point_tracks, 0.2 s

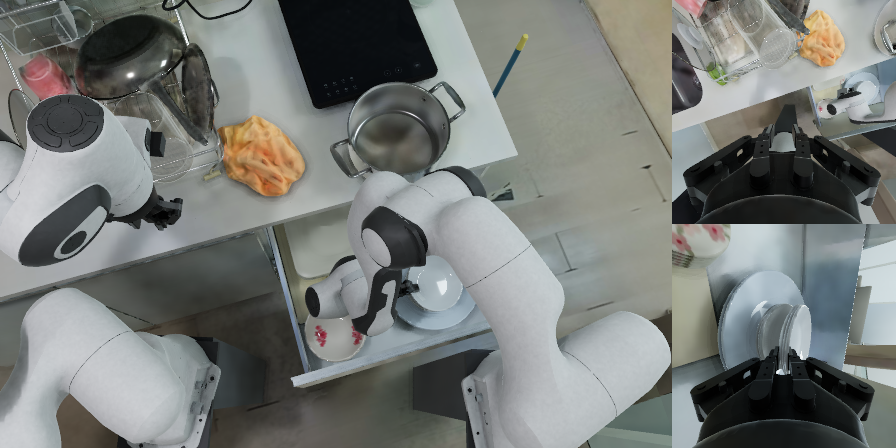R 197 172 1449, 77 -1 64, 59 -39 -71, 12. L -291 -5 850, -8 29 95, 100 6 7, 30. Camera 1126, 0 -29 -96
0: (378.1, 293.7, 1.372)
1: (406.7, 291.2, 1.461)
2: (415.0, 287.6, 1.438)
10: (125.9, 194.1, 0.735)
11: (164.1, 221.5, 0.851)
12: (131.2, 219.4, 0.848)

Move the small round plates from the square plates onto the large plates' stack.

0: (376.5, 294.5, 1.389)
1: (406.2, 290.8, 1.474)
2: (411.4, 288.4, 1.459)
10: (126.0, 194.1, 0.735)
11: (164.3, 221.6, 0.851)
12: (131.1, 219.5, 0.848)
